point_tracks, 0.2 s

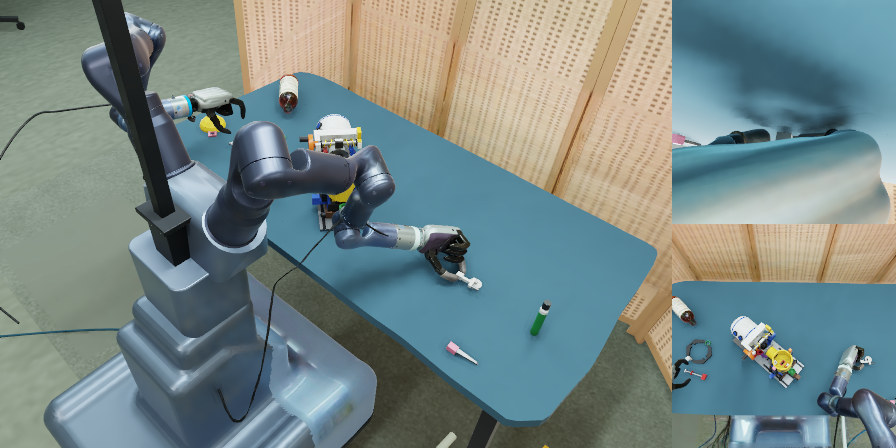R 296 122 1299, 43 90 6, 69 -37 62, 25, tips -10 92 118, -27 114 147, -30 77 98, -43 78 81, -58 81 72. L -290 -288 1551, 57 64 52, 57 -76 31, 55, tips -2 84 128, 14 127 150, 17 78 90, 32 83 76, 51 85 69. Camera 994, 1 -72 -69
0: (438.1, 229.8, 1.291)
1: (453.7, 278.7, 1.285)
2: (464.1, 270.6, 1.313)
3: (-0.010, 0.092, 0.118)
4: (-0.027, 0.114, 0.147)
5: (-0.030, 0.077, 0.098)
6: (-0.043, 0.078, 0.081)
7: (-0.058, 0.081, 0.072)
10: (206.1, 92.0, 1.489)
11: (243.4, 114.7, 1.562)
12: (227.0, 133.1, 1.539)
13: (-0.002, 0.084, 0.128)
14: (0.014, 0.127, 0.150)
15: (0.017, 0.078, 0.090)
16: (0.032, 0.083, 0.076)
17: (0.051, 0.085, 0.069)

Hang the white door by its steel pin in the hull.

0: (438.4, 230.5, 1.291)
1: (453.4, 279.8, 1.284)
2: (464.7, 270.9, 1.315)
4: (-0.027, 0.113, 0.147)
10: (206.2, 92.0, 1.489)
11: (244.0, 114.0, 1.563)
12: (226.5, 133.7, 1.538)
14: (0.015, 0.127, 0.150)
